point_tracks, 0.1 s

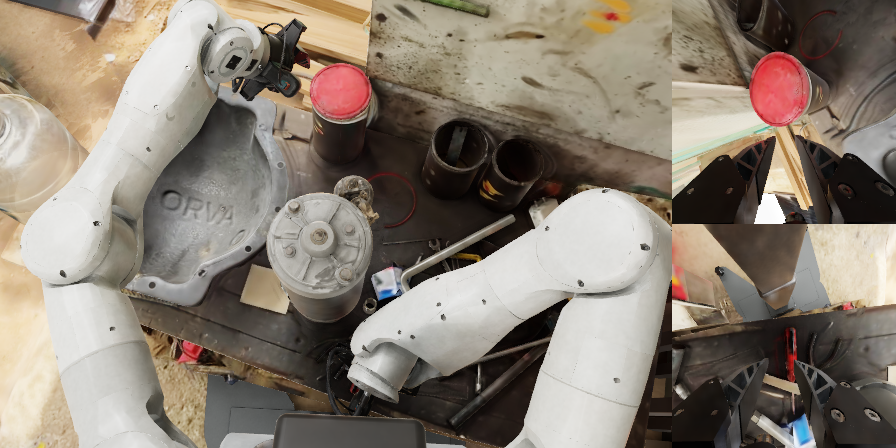R 65 257 971, -1 35 94, -89 -43 15, 33. L -65 -265 960, 41 -6 91, -64 69 33, 24. Camera 1060, 0 -32 -95
0: (379.4, 363.2, 0.859)
1: (387.0, 378.5, 0.967)
2: (360.0, 364.2, 0.975)
10: (261.7, 55.0, 0.850)
11: (290.5, 80.3, 0.967)
12: (306.4, 60.1, 0.952)

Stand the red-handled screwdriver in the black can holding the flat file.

0: (369.2, 371.7, 0.854)
1: (379.2, 383.7, 0.963)
2: (351.3, 371.9, 0.970)
10: (261.5, 55.1, 0.850)
11: (290.1, 80.8, 0.967)
12: (306.6, 59.8, 0.952)
